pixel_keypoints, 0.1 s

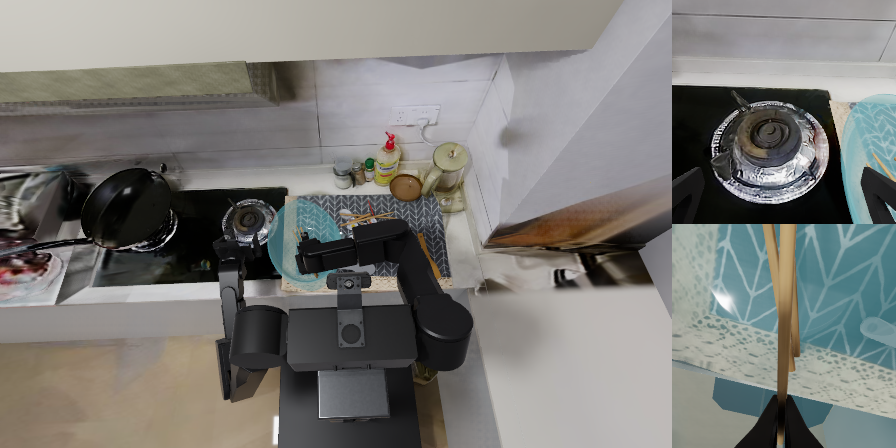R -80 163 1298, 2 51 86, 96 -26 13, 4. L -321 43 1238, -3 -64 77, 100 -7 -2, 99. Camera 1298, -2 -48 -88

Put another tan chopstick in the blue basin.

R474551508472575506483570508 L399556500422517500390520500
